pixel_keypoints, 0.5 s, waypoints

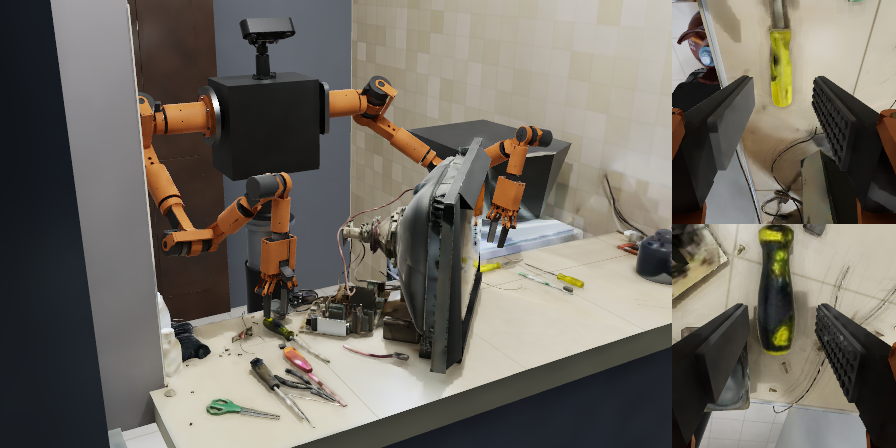R -149 215 1735, -7 95 29, -73 15 -67, 44. L 478 52 2094, -20 95 24, 45 30 -84, 39. Camera 860, 0 -94 -34

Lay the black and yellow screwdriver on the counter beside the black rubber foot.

R439549499449612501426621499 L669469501665532499651521503
